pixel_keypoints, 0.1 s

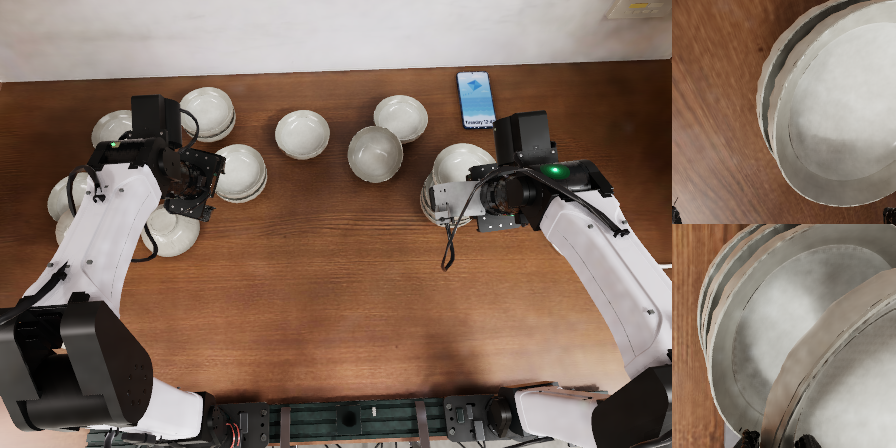R 240 -41 707, -4 0 100, -13 -99 -1, 10. L -220 -62 732, 12 4 99, 26 -96 1, 65. Camera 793, -1 -36 -93

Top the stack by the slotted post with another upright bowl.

R663466530632485524631468526 L345434500385416500372480500
